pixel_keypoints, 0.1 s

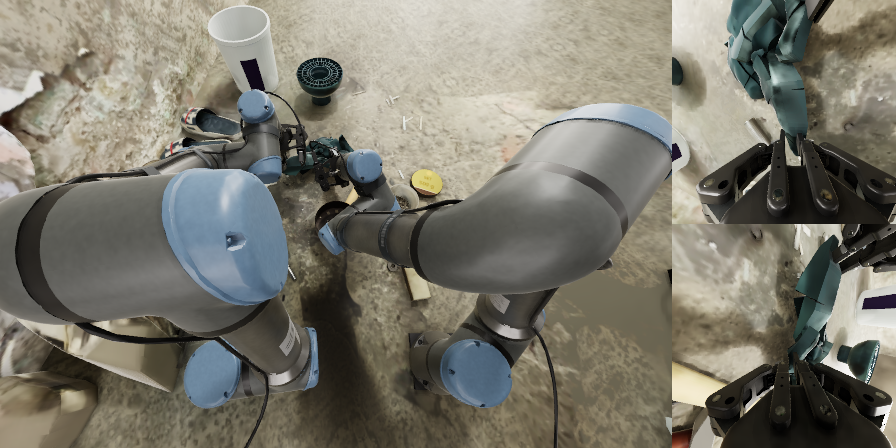R -9 -194 849, -26 -20 95, -34 -90 -28, 9. L -178 -216 841, 0 14 99, 5 99 -14, 18. Camera 769, 0 -40 -92

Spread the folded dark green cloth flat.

R507416499498421498496413501 L440384501449411502449404499
